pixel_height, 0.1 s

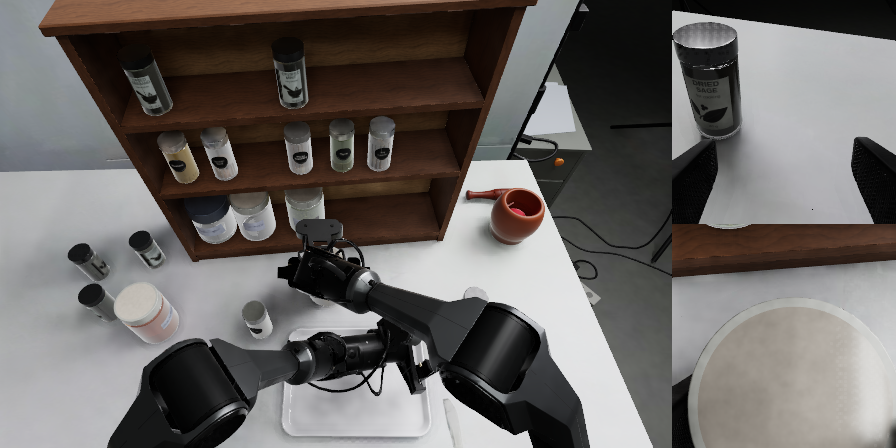R -33 694 383, 1 87 49, 100 0 -2, 79. L 168 712 247, 93 33 17, 20 -7 -98, 74. Camera 778, -2 81 58, 100 2 0

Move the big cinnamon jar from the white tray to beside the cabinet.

R326272084500500500459 L442330071506498493501
